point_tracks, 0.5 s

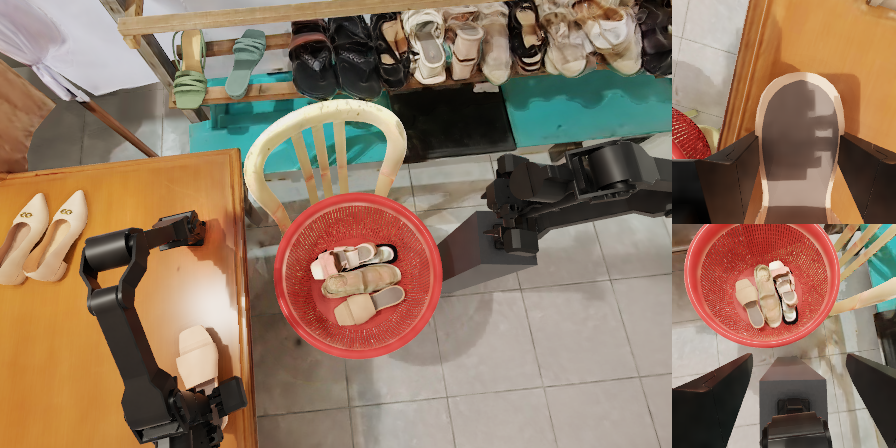R 306 -20 748, -40 23 89, 4 -96 27, 71. L -264 398 795, 10 47 88, -92 37 -9, 47. Camera 921, -1 -27 -96
0: (541.3, 196.3, 0.641)
1: (489.6, 235.9, 0.735)
2: (486.6, 192.9, 0.760)
10: (187.0, 408.1, 0.690)
11: (197.4, 416.6, 0.792)
12: (227.2, 403.6, 0.798)

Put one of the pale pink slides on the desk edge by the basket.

0: (539.1, 195.9, 0.642)
1: (488.4, 235.6, 0.737)
2: (485.5, 192.5, 0.761)
10: (117.7, 416.0, 0.693)
11: (141.2, 418.4, 0.798)
12: (153.0, 418.2, 0.798)
